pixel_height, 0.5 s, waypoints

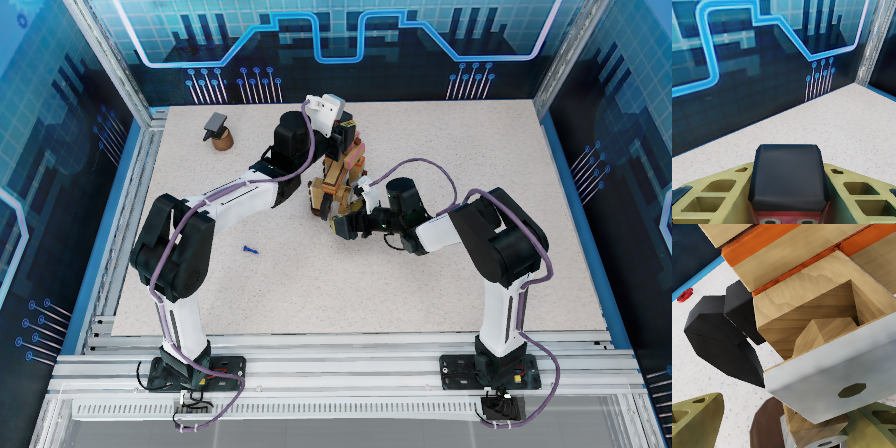R -5 871 517, -86 38 33, 48 44 76, 64. L 4 694 652, 58 20 79, 81 -4 -59, 32. Camera 933, -2 87 49, 100 2 0

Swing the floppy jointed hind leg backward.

R339216091454516513501 L344121239500500500485
